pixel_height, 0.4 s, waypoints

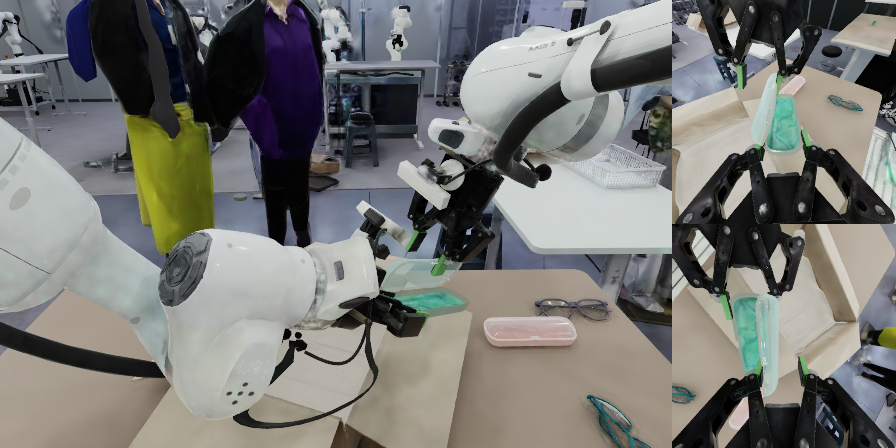R 133 349 594, -39 92 2, -54 -25 80, 54. L 90 384 512, 66 53 53, 62 0 -78, 59. Camera 565, -1 44 90, 100 2 0

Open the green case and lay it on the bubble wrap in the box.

R423258213514506511446 L403309179500500500480
